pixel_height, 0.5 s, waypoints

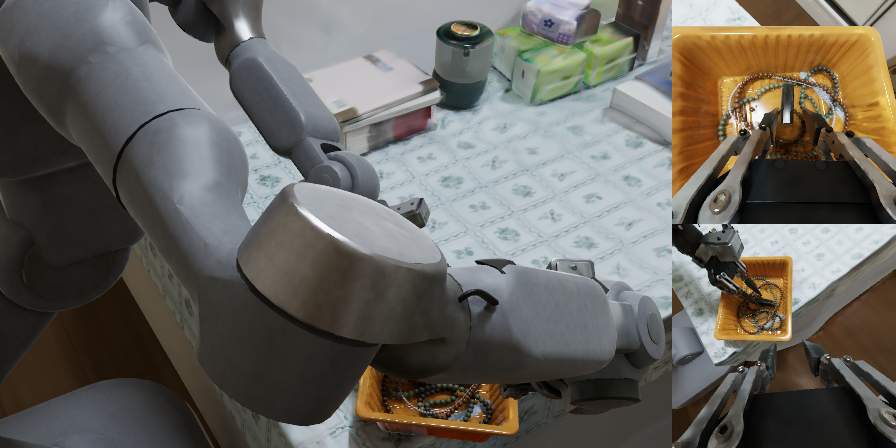R 229 784 647, 1 87 50, 100 -1 -1, 40. L 150 916 820, 48 84 -24, -28 -12 -95, 36. Camera 957, 0 63 77, 100 0 0

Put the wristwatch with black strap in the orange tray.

R528392173500500500501 L403301090503505502506
